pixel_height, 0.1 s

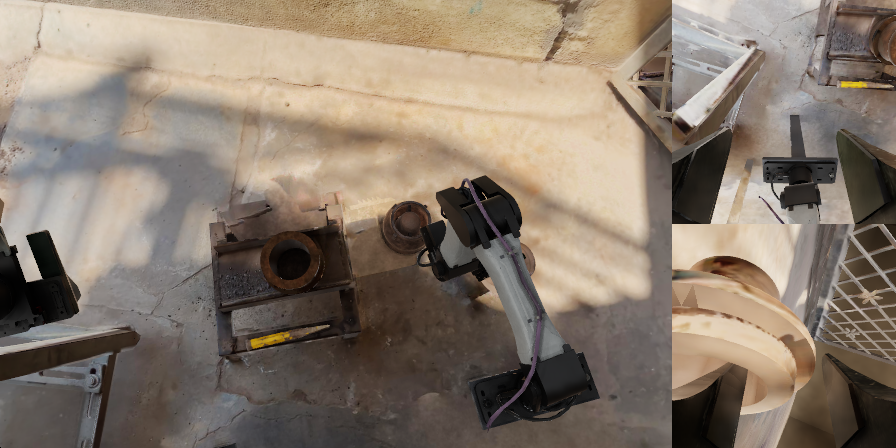R 406 1211 266, 86 37 35, 33 -93 17, 60. L -371 656 96, -11 88 46, 97 0 24, 86. Camera 1328, 0 96 28, 100 0 0

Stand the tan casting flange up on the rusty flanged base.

R513258116503500501501 L035298672500500500501
